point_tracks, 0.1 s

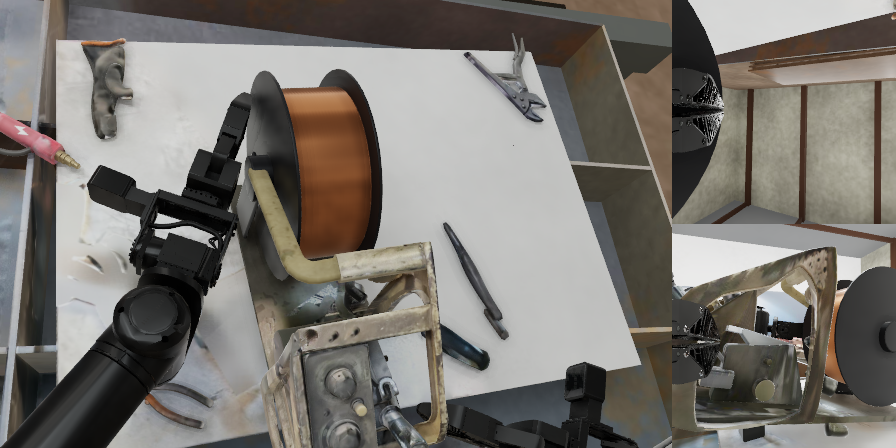R 108 221 692, -93 -37 -5, -21 40 89, 0. L -123 -167 792, 22 -85 48, 26 -42 -87, 0. Camera 850, 26 -38 -89
0: (518.9, 445.7, 0.698)
1: (429.7, 409.3, 0.683)
2: (423.9, 411.3, 0.701)
10: (217.5, 172.3, 0.735)
11: (246.2, 96.4, 0.783)
12: (244.3, 105.3, 0.801)

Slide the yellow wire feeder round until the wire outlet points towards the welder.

0: (514.5, 461.3, 0.689)
1: (423.7, 425.6, 0.673)
2: (417.8, 427.7, 0.691)
10: (237.9, 176.4, 0.738)
11: (271.9, 103.0, 0.788)
12: (269.7, 111.7, 0.805)
